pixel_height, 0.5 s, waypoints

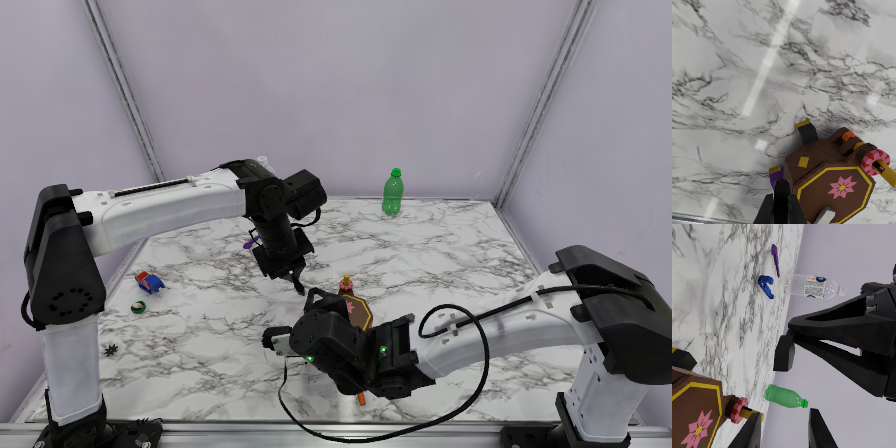R -30 494 369, -33 31 89, -19 -95 26, 24. L -83 503 439, 13 98 14, 87 -18 46, 10. Camera 659, 1 64 77, 100 -1 0

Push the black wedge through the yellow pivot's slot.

R304306165528509498499 L292276151499500500490
